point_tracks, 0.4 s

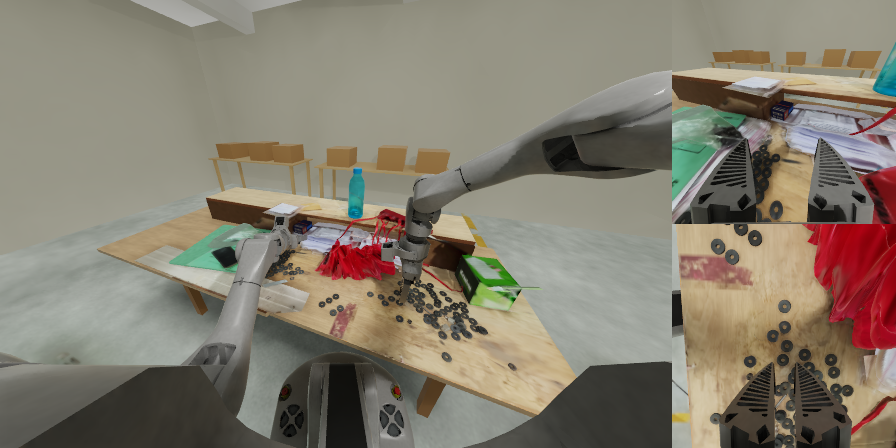R 242 257 682, 1 88 47, 33 -44 83, 35. L -203 61 880, 0 -2 100, 100 -1 0, 119. Base. Camera 585, 0 -89 -46
0: (408.3, 269.2, 0.626)
1: (402.4, 300.7, 0.659)
2: (402.9, 289.2, 0.705)
10: (285.9, 239.6, 0.760)
11: (307.5, 237.0, 0.881)
12: (277.9, 237.2, 0.880)
base: (0.000, 0.000, 0.000)

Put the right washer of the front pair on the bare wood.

0: (407.0, 271.7, 0.631)
1: (401.1, 302.9, 0.663)
2: (401.8, 291.4, 0.709)
10: (285.9, 239.5, 0.760)
11: (307.5, 236.9, 0.881)
12: (277.9, 237.1, 0.880)
